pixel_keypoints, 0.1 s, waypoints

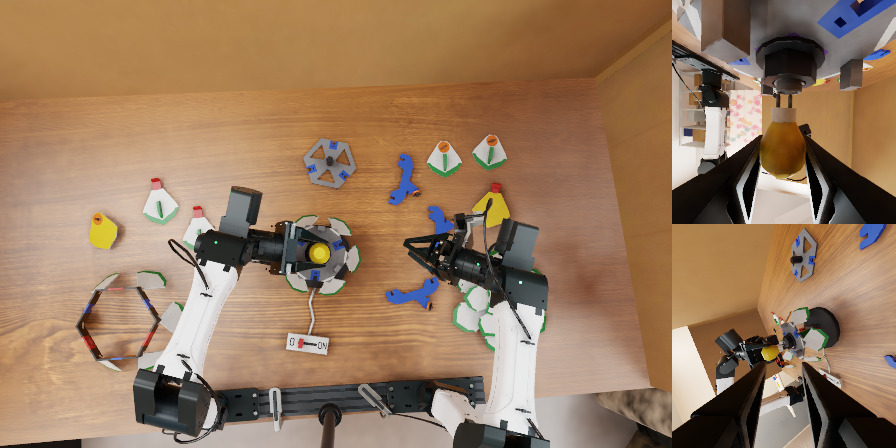R 154 47 889, -82 -27 51, 35 46 81, 36. L -31 59 911, 90 15 41, 11 -99 13, 40. Camera 1115, 1 -12 -99

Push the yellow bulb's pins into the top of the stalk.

R640564501576526498582546503 L423528494482531494481546500
